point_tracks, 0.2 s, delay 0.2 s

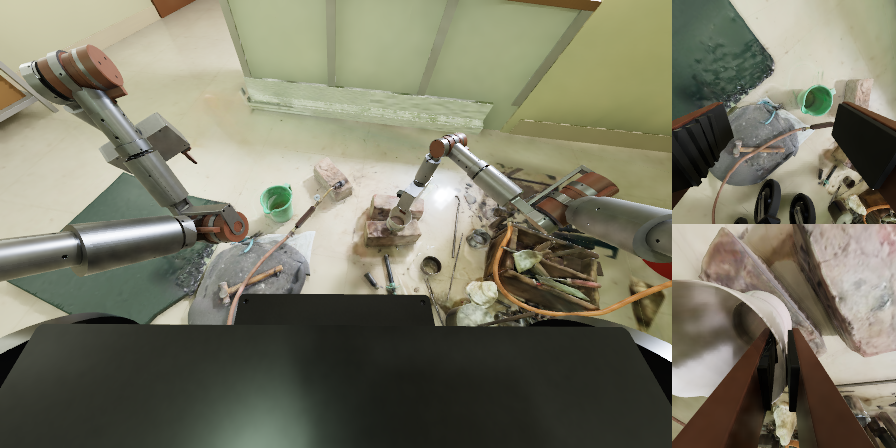R 272 -58 868, -10 58 81, 63 -60 50, 8. L -443 -162 616, 0 20 98, 78 -62 12, 72. Base. Camera 930, 1 -48 -88
0: (416.5, 188.0, 0.770)
1: (402.8, 211.4, 0.861)
2: (406.1, 207.5, 0.875)
10: (142.2, 142.7, 0.498)
11: (193.2, 157.2, 0.621)
12: (165.0, 176.2, 0.610)
base: (0.000, 0.000, 0.000)

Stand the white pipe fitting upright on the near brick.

0: (415.2, 190.7, 0.784)
1: (402.3, 212.9, 0.876)
2: (404.7, 210.1, 0.886)
10: (142.2, 142.8, 0.498)
11: (193.3, 157.2, 0.621)
12: (165.1, 176.2, 0.610)
